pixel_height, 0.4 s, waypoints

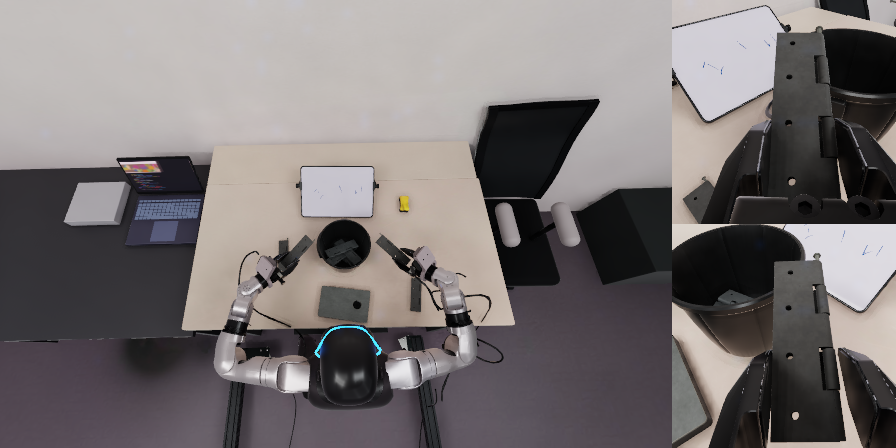R 191 909 285, -69 39 60, 66 2 75, 37. L -153 905 276, 69 24 68, 70 -1 -71, 37. Camera 1081, -1 92 40, 100 1 0

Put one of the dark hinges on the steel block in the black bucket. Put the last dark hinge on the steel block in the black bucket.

R352249161477513475482 L292258176500500500482
